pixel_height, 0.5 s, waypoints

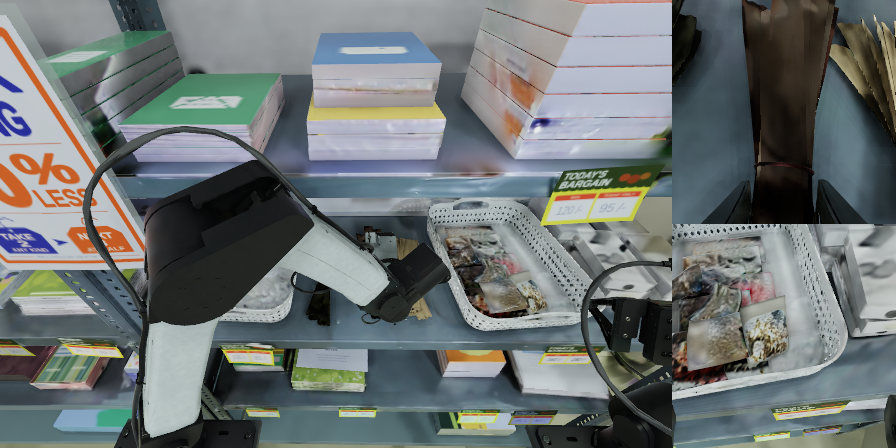R 406 365 226, 10 58 81, 99 -2 -11, 98. L 75 511 403, -3 63 78, 100 0 4, 31. Camera 550, -1 67 75, 100 2 0

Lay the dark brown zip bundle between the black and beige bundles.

R636309185500500500501 L367283024497499510531
